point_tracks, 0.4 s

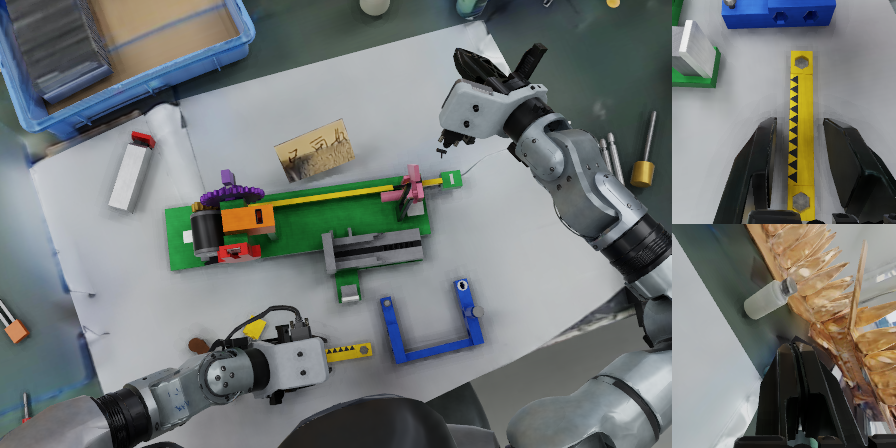R 144 -189 698, -49 -72 49, 34 -68 -65, 0. L -18 170 791, 70 2 71, 16 97 -18, 30. Camera 824, 0 -18 -98
0: (531.7, 124.8, 0.639)
1: (458.9, 64.5, 0.705)
2: (467.2, 49.4, 0.692)
10: (246.8, 371.1, 0.706)
11: (325.3, 377.0, 0.787)
12: (319.3, 337.2, 0.796)

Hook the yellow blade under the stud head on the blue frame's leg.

0: (531.6, 124.7, 0.639)
1: (458.8, 64.4, 0.705)
2: (467.1, 49.3, 0.692)
10: (250.2, 370.4, 0.709)
11: (328.0, 376.5, 0.790)
12: (321.9, 336.5, 0.799)
